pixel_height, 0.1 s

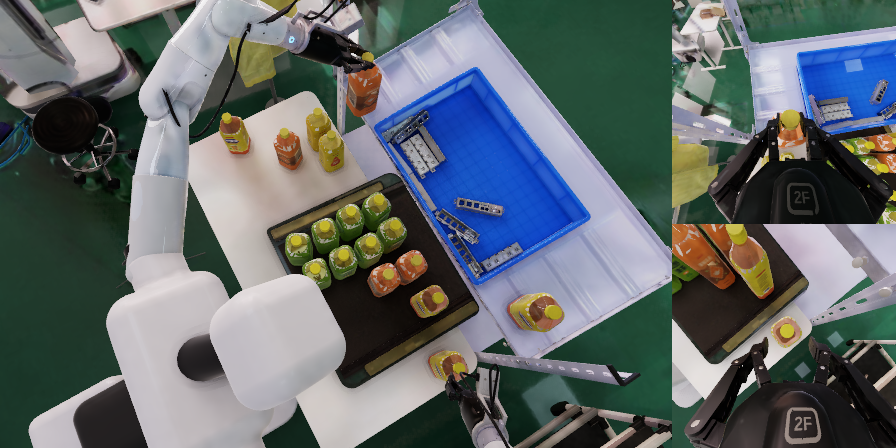R 350 1183 -96, 8 91 42, 98 0 -19, 65. L 85 903 690, 69 67 28, 37 0 -93, 31. Camera 1446, 0 96 27, 100 0 0

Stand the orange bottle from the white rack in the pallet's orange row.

R465378263500500500501 L353069553501514497469
